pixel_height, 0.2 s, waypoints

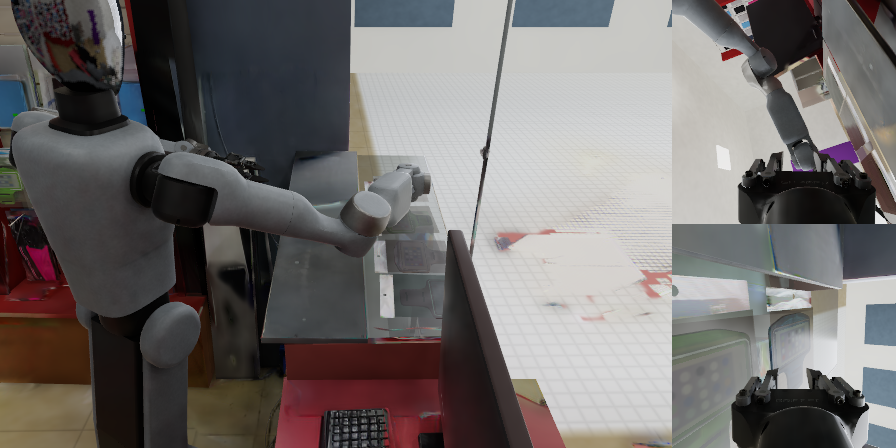R 210 717 1535, 7 49 87, 4 -87 49, 36. L -198 579 1351, 88 -1 -48, 17 94 29, 40. Camera 765, 0 48 88, 100 0 0

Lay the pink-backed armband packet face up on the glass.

R401190061499500500504 L263175186500500500501
